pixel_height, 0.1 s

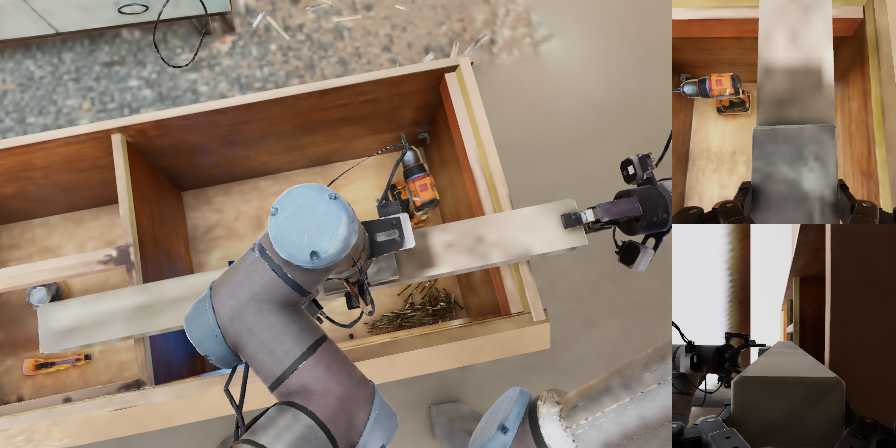R 348 785 168, -98 4 -18, 4 100 0, 78. L 30 744 106, 17 99 3, 20 -1 -98, 68. Camera 1229, 0 98 22, 100 0 0

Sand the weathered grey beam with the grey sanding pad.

R555228444500500500471 L401255487501501494480
